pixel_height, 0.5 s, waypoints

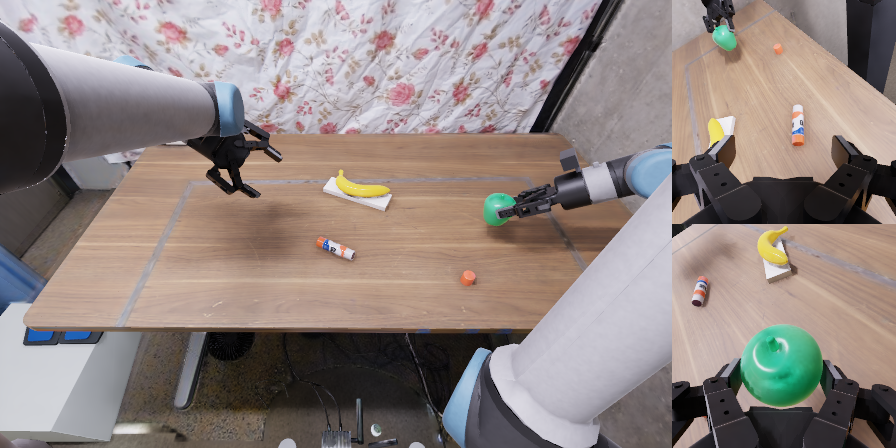R 392 519 523, -73 64 25, 55 33 77, 65. L -141 409 507, 76 64 -13, -42 33 -85, 85. Camera 627, 0 74 68, 100 0 0

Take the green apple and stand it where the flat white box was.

R507223052500500500460 L268176218500500500501
